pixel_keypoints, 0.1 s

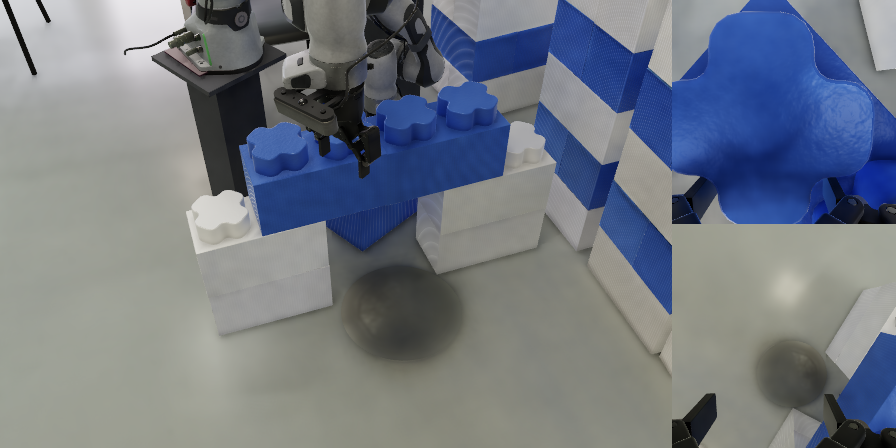R 14 -102 1168, 5 72 69, -72 -45 52, 88. L 127 -190 1927, 5 72 69, -2 69 -72, 88. Camera 1367, -5 -72 -69

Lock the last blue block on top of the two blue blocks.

R505325500530430501487395499 L544349500544411508544389493
